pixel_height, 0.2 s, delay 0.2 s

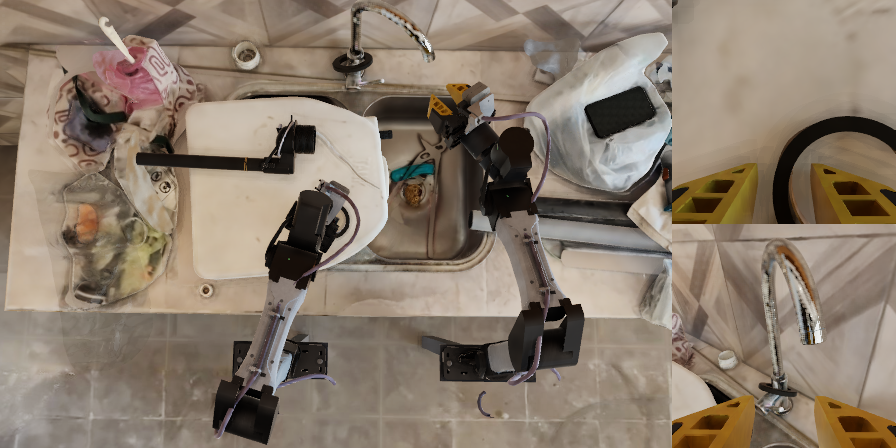R 196 1042 389, -58 10 81, 81 5 58, 31. L -39 1188 199, 12 84 53, 86 17 -47, 28. Camera 1343, 0 99 14, 100 0 0

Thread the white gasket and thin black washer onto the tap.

R399140292467487480499 L308204230507485489501
